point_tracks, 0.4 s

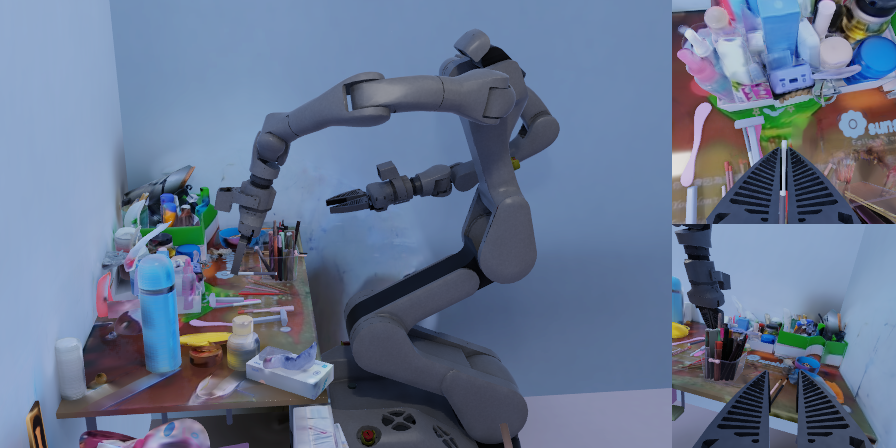R -9 -54 2178, -96 23 -15, -25 -49 83, 36. L -258 115 1904, -29 89 34, 2 -35 93, 5. Camera 838, 0 -94 -34
0: (371.9, 196.3, 2.196)
1: (335.3, 210.3, 2.154)
2: (330.6, 201.2, 2.201)
10: (247.4, 227.1, 1.863)
11: (236.3, 266.7, 1.916)
12: (234.8, 270.7, 1.893)

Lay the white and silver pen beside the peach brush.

0: (371.9, 196.4, 2.196)
1: (335.3, 210.2, 2.154)
2: (330.6, 201.2, 2.201)
10: (255.4, 191.5, 1.822)
11: (243.9, 230.3, 1.885)
12: (241.9, 233.8, 1.868)
